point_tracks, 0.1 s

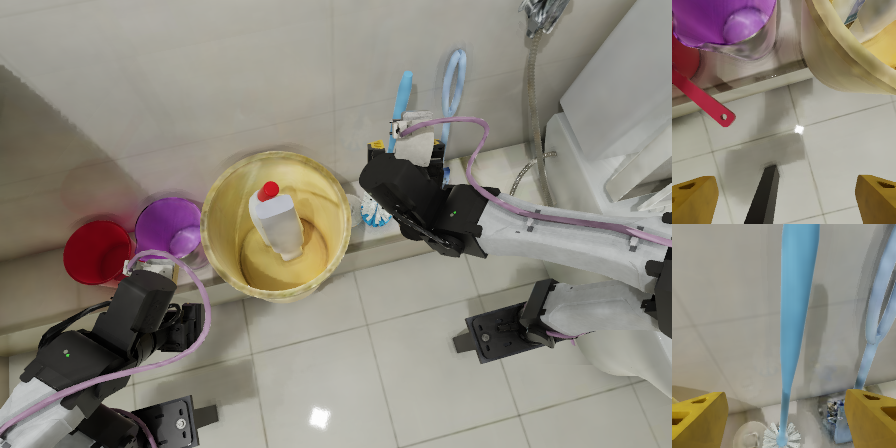R 106 -127 754, -4 -69 72, 100 -6 0, 61. L -268 143 750, 0 -9 100, 100 3 0, 70. Camera 1078, 0 -31 -95
0: (413.1, 193.4, 0.667)
1: (376.6, 147.3, 0.754)
2: (426.2, 144.3, 0.753)
10: (139.2, 337.5, 0.631)
11: (198.5, 313.3, 0.750)
12: (143.0, 311.8, 0.750)

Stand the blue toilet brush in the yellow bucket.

0: (414.7, 193.4, 0.655)
1: (380.3, 137.9, 0.731)
2: (430.5, 137.8, 0.732)
10: (138.4, 338.9, 0.628)
11: (198.4, 313.4, 0.747)
12: (142.4, 312.1, 0.747)
